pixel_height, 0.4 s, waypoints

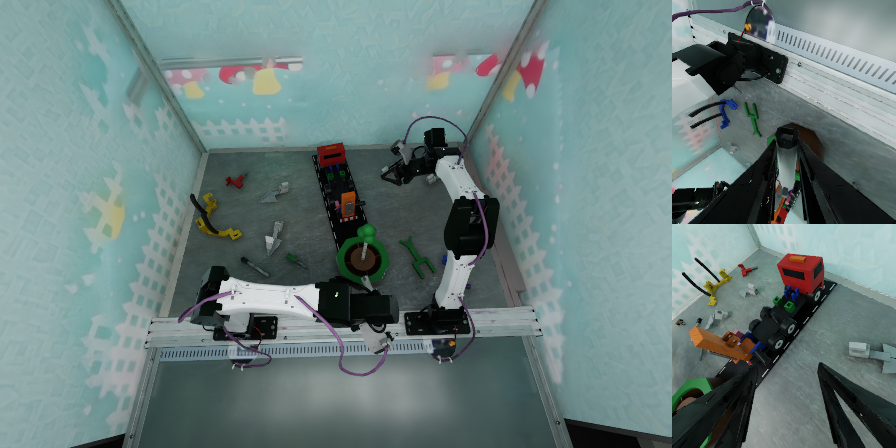R 172 784 629, -73 62 30, 56 28 78, 61. L 97 774 161, 44 88 20, -81 48 -33, 21. Camera 953, -1 88 48, 100 1 0

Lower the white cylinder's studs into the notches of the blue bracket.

R388173168500500500499 L414275306464488461479
